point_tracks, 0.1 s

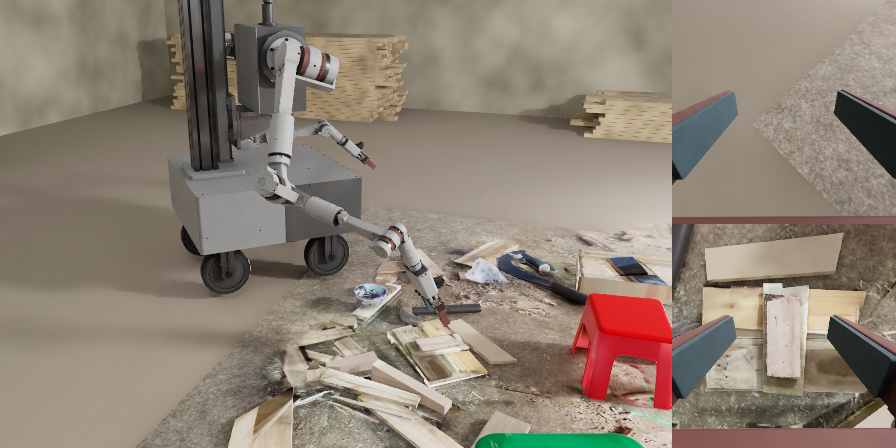R 289 260 1749, 42 77 48, 34 36 -87, 77. L 159 -270 2882, 68 52 52, 40 33 -86, 78. Base. Camera 972, 0 -94 -34
0: (424.5, 286.0, 1.690)
1: (431.1, 308.7, 1.791)
2: (448.1, 325.7, 1.706)
10: (353.0, 150.3, 2.820)
11: (375.2, 168.1, 2.840)
12: (365.7, 162.7, 2.924)
base: (0.000, 0.000, 0.000)

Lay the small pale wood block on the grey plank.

done
